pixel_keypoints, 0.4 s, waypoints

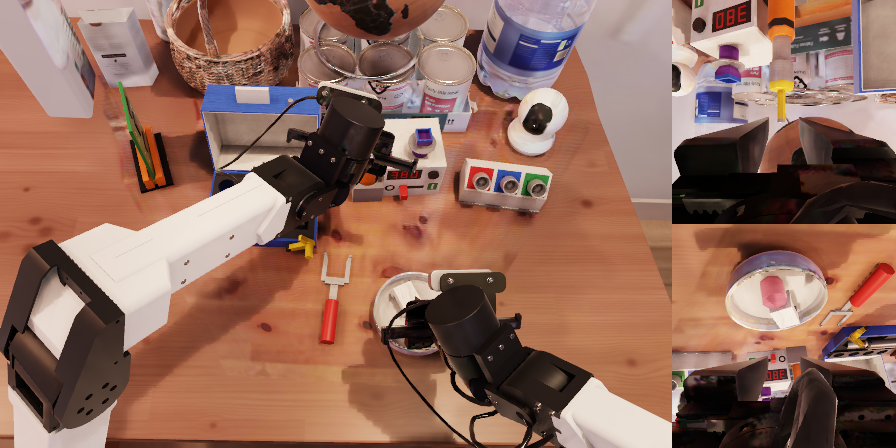R 124 105 710, -17 -26 95, -98 3 -17, 31. L 40 -127 749, 28 -46 84, -94 -29 15, 26. Camera 778, 1 -49 -87

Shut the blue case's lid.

R630683500609617499577620501 L406308478392310498453315507
